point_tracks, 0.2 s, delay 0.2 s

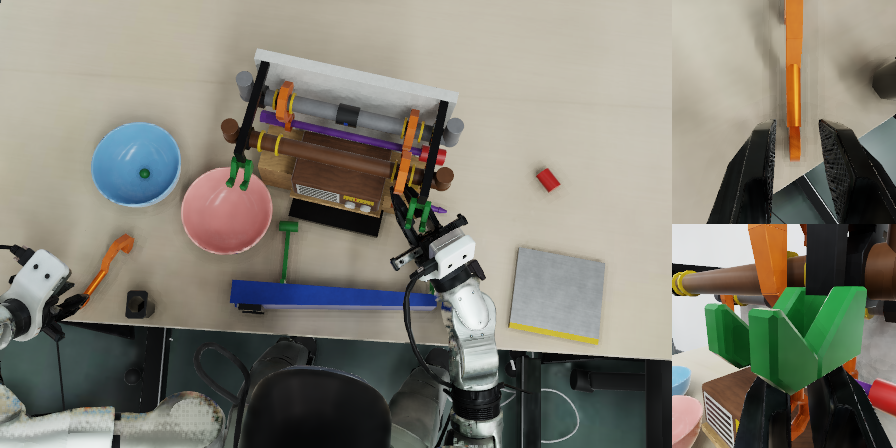R 78 -39 776, -50 -86 -5, 85 -50 14, 10. L -366 96 893, 33 -20 92, 81 56 -16, 24. Camera 940, 0 -26 -97
0: (447.6, 276.5, 0.782)
1: (389.1, 198.5, 0.774)
2: (409.4, 186.5, 0.778)
10: (8.2, 321.4, 0.782)
11: (88.4, 301.4, 0.889)
12: (65.0, 283.0, 0.896)

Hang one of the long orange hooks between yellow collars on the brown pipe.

0: (449.4, 271.1, 0.794)
1: (395.0, 192.4, 0.786)
2: (408.4, 184.4, 0.789)
10: (8.4, 321.4, 0.782)
11: (88.4, 301.2, 0.889)
12: (65.4, 283.2, 0.896)
